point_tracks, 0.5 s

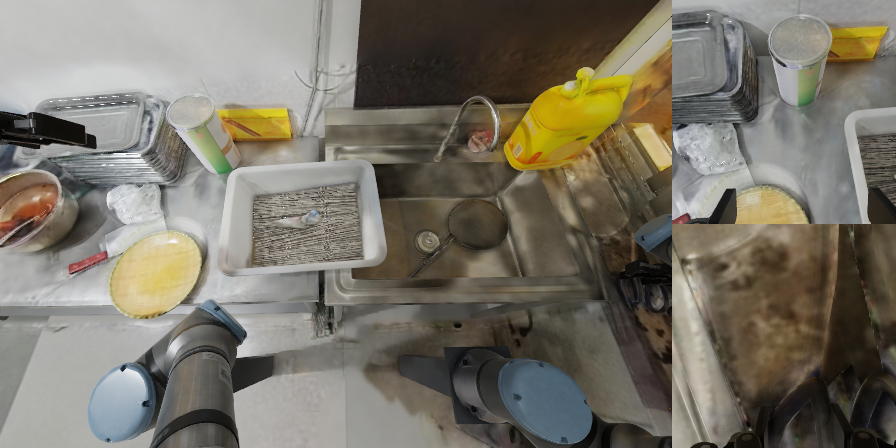R 812 147 728, 4 32 95, 94 30 -15, 44. L -429 -130 426, 0 -7 100, 100 1 0, 88. Camera 757, -1 -42 -91
0: (686.3, 271.1, 0.615)
1: (620.8, 274.0, 0.733)
2: (646.7, 281.8, 0.723)
10: (-38.0, 118.6, 0.307)
11: (100.8, 143.0, 0.426)
12: (33.5, 142.2, 0.426)

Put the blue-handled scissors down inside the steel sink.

0: (690.6, 268.2, 0.600)
1: (631.1, 274.2, 0.715)
2: (641.2, 277.3, 0.711)
